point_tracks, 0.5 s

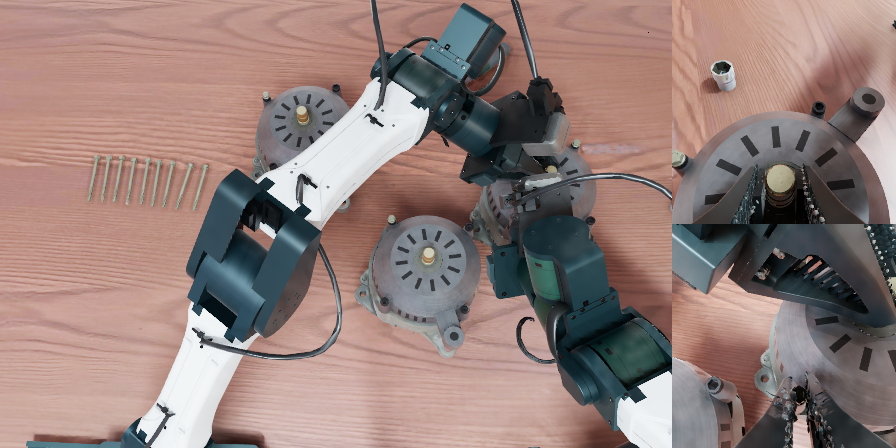R 209 -1 805, -8 -52 85, 99 -17 -1, 8. L 245 -61 822, 83 45 32, -36 88 -31, 13. Camera 921, -7 -35 -93
0: (554.3, 286.1, 0.703)
1: (506.4, 225.5, 0.805)
2: (530.6, 221.4, 0.804)
10: (466.4, 120.6, 0.784)
11: (542.0, 184.1, 0.817)
12: (549.6, 159.7, 0.827)

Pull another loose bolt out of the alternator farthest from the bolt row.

0: (567.3, 267.9, 0.649)
1: (515.8, 201.1, 0.748)
2: (537.5, 197.4, 0.748)
10: (466.8, 120.3, 0.783)
11: (544.5, 179.2, 0.817)
12: (549.1, 164.5, 0.823)
